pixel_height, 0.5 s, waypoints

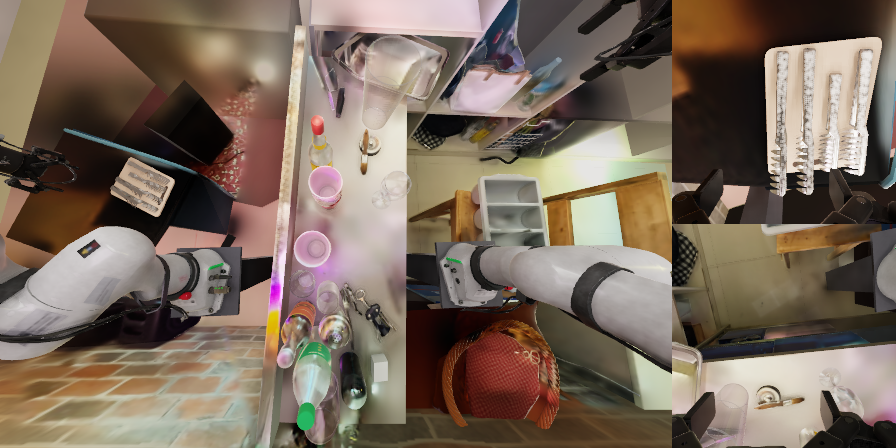R 427 268 328, -10 99 1, -15 0 -99, 90. L -952 689 253, 19 98 -9, 43 1 90, 89. Camera 905, 3 99 14, 100 -3 0

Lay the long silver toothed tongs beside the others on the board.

L071180215500500500501
